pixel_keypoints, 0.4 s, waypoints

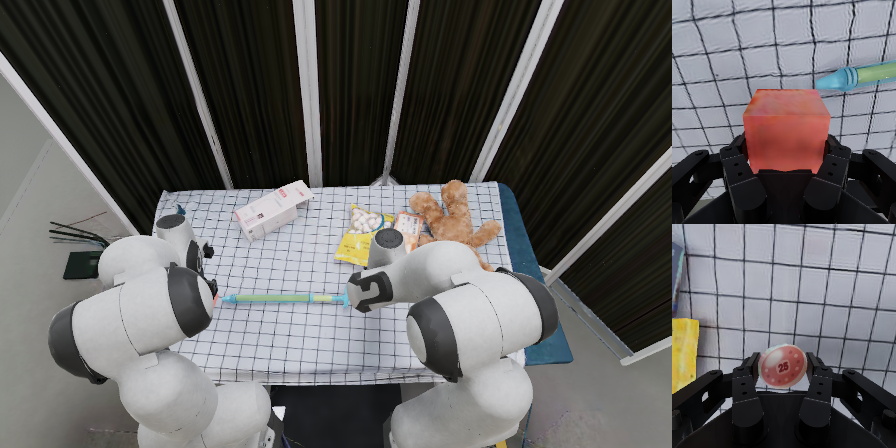R 131 216 1215, 0 56 83, 1 83 -56, 46. L -424 225 1188, -4 71 70, 99 14 -9, 65. Camera 1211, 0 -56 -83

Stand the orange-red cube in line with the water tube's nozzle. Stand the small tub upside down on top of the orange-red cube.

R545577500541597491541608509 L341563515359600517345599511
